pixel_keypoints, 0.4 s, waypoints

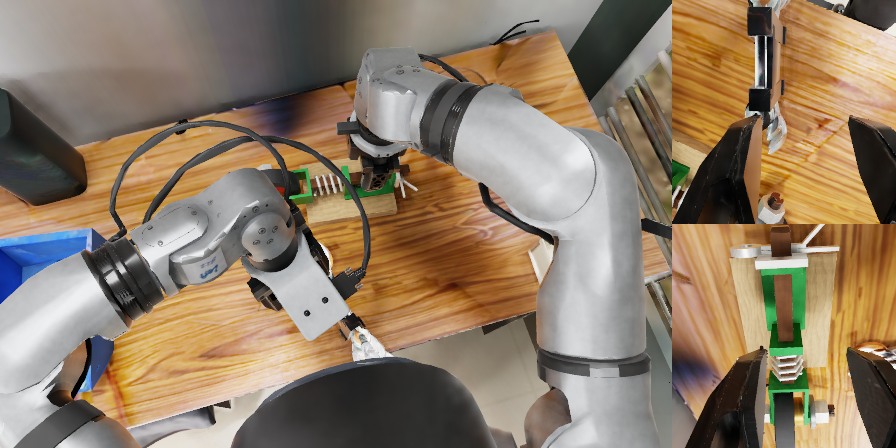R 37 -67 652, -7 33 94, 12 94 -32, 44. L -39 72 603, 20 48 85, -81 57 -14, 48. Camera 698, 0 -31 -95

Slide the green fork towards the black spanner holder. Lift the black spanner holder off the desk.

R550329500533371499539439503 L448511503452616501501567501
